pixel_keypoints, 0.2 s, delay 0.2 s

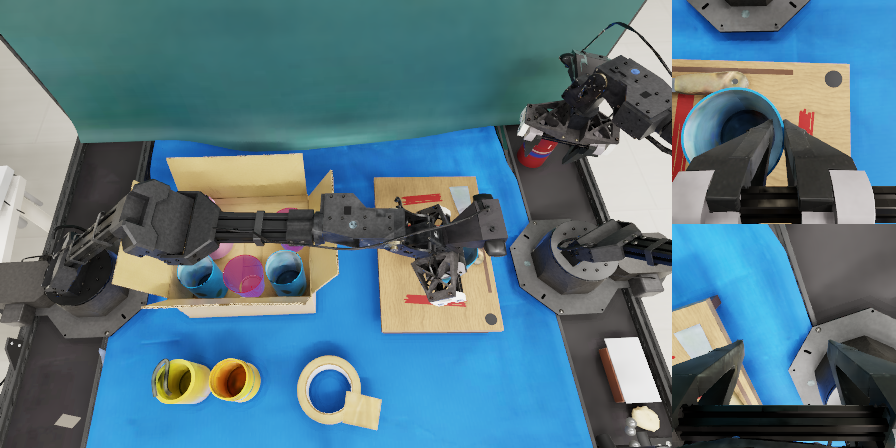R 394 -131 770, 4 37 93, 95 26 -14, 59. L 209 71 686, 65 32 69, 3 89 -45, 6. Camera 817, -1 -45 -89

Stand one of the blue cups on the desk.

R742337500686388501733404499 L589531501627580495622545506
